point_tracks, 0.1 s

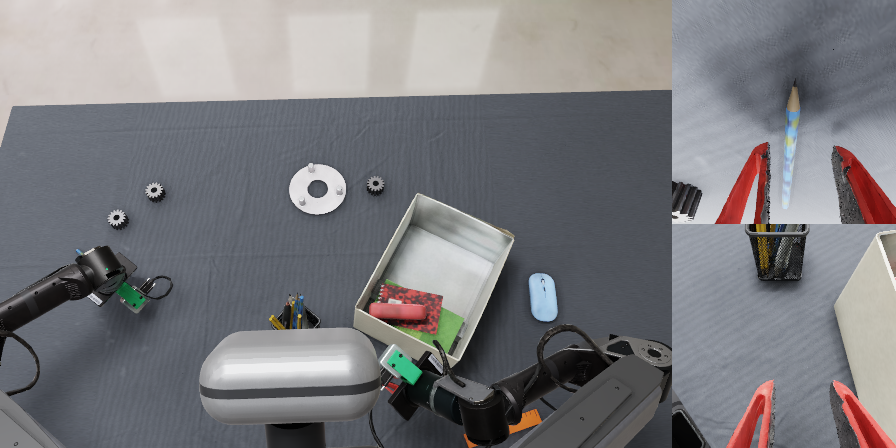R 101 272 1010, -50 -4 87, 62 -72 32, 30. L -491 129 1242, -28 22 94, -59 73 -34, 31. Camera 1208, 0 -43 -90
0: (435.9, 396.4, 0.907)
1: (383.8, 387.3, 1.002)
2: (400.3, 364.8, 1.019)
10: (107.2, 275.3, 1.130)
11: (104.4, 291.4, 1.233)
12: (121.1, 273.6, 1.251)

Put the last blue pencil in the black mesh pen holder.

0: (435.8, 396.3, 0.907)
1: (383.8, 387.3, 1.002)
2: (400.3, 364.8, 1.019)
10: (112.0, 277.4, 1.143)
11: (108.9, 293.1, 1.247)
12: (126.0, 275.2, 1.264)
